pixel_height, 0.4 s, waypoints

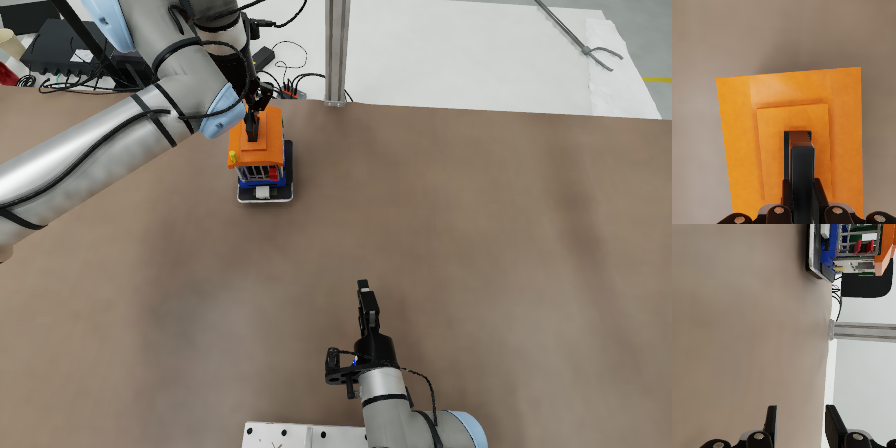R 77 628 118, -9 37 92, -5 -93 37, 36. L -179 512 483, 0 100 0, 100 0 2, 16. Camera 725, 3 92 40, 100 -3 0

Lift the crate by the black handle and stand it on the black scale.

R363290097500500500499 L252120203500500500484
